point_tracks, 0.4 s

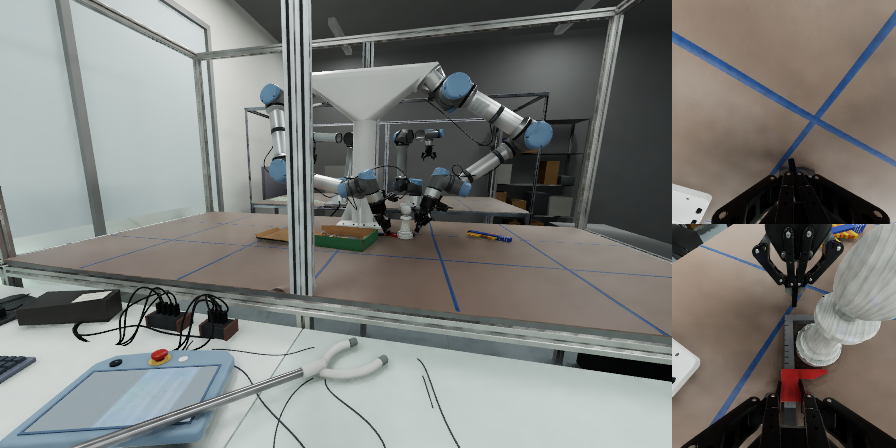R 254 40 1426, 37 89 28, 26 19 -95, 26. L 413 30 1456, -37 93 8, 26 19 -95, 0. Camera 341, 0 -98 -20
0: (379.2, 210.3, 1.393)
1: (385.1, 231.1, 1.448)
2: (389.1, 233.1, 1.404)
10: (426.5, 207.9, 1.446)
11: (418.2, 230.3, 1.447)
12: (416.2, 229.5, 1.465)

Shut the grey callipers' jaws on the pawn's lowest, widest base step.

0: (379.2, 210.3, 1.393)
1: (386.2, 231.6, 1.435)
2: (387.9, 232.5, 1.416)
10: (425.6, 208.8, 1.446)
11: (417.3, 231.2, 1.446)
12: (415.2, 230.4, 1.465)
